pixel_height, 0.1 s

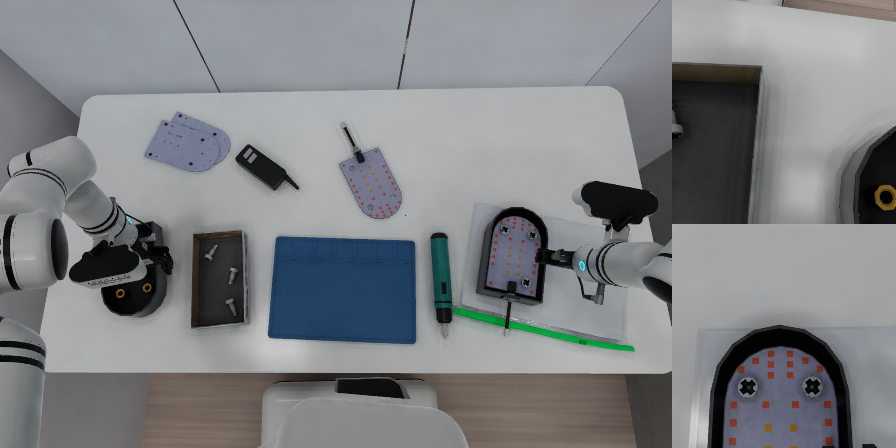R 356 776 161, 2 97 23, 98 3 -20, 20. L -371 819 155, 4 98 -20, -98 0 -19, 31. Camera 852, -3 96 29, 100 3 0

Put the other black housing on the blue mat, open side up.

R539250091506493503501 L158269033500499500501
